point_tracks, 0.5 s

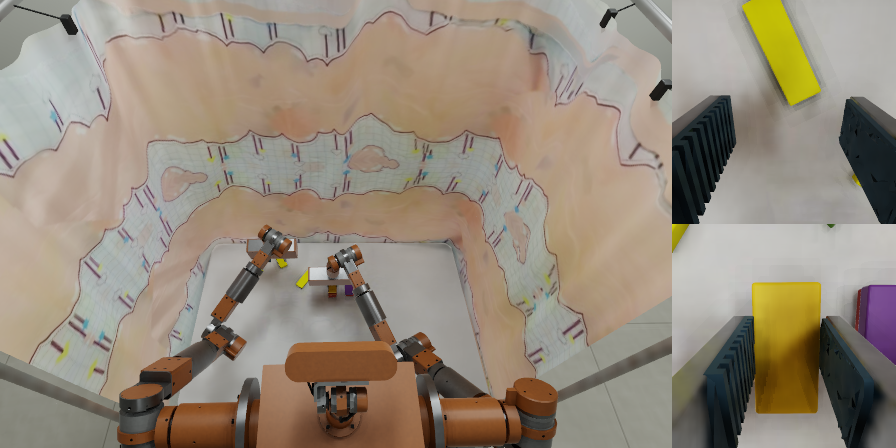R -13 209 1415, -2 33 94, 100 -2 3, 28. L -211 122 1434, -1 34 94, 100 -1 2, 48. Camera 1336, 1 -57 -82
0: (332.7, 275.9, 1.302)
1: (325.6, 283.3, 1.414)
2: (339.1, 283.0, 1.416)
10: (272.7, 248.6, 1.321)
11: (286.8, 258.0, 1.434)
12: (267.7, 258.2, 1.433)

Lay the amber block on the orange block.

0: (333.3, 276.8, 1.311)
1: (330.0, 283.8, 1.424)
2: (335.6, 283.7, 1.425)
10: (272.8, 248.7, 1.321)
11: (286.7, 258.0, 1.434)
12: (267.9, 258.3, 1.433)
